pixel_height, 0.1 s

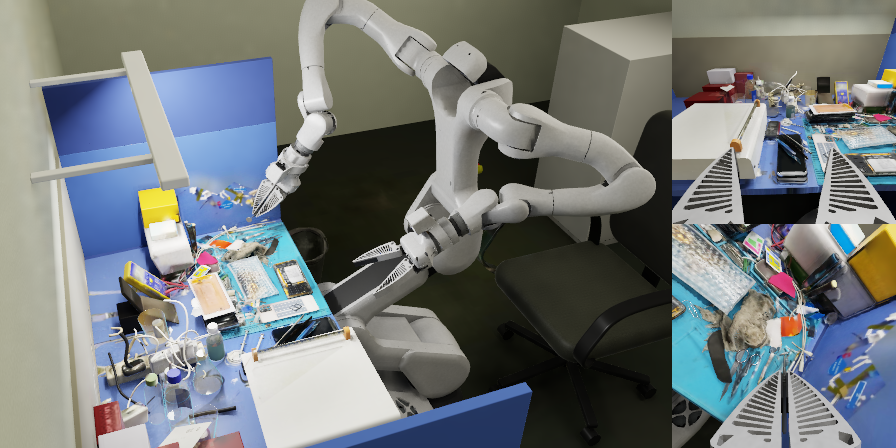R -231 1146 1742, -56 83 -6, -74 -47 48, 5. L 76 1066 1329, -86 39 -32, -34 1 94, 119. Camera 1228, 0 56 83, 100 0 0

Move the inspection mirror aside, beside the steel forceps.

R259213080499499499495
